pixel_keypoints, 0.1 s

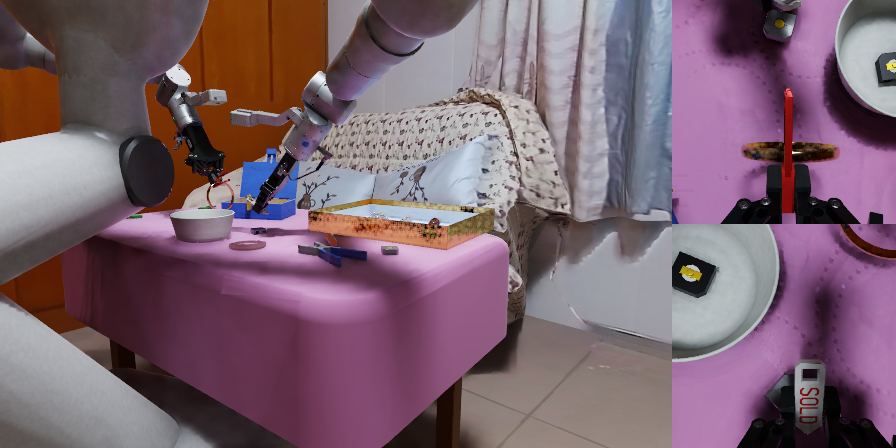R -150 -39 921, -55 71 43, 25 -35 90, 15. L -265 -100 1005, 46 85 -26, -68 15 -72, 7. Camera 180, -1 -98 -17

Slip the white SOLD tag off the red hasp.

R456396504429476503432472489 L360367500376433502384431498
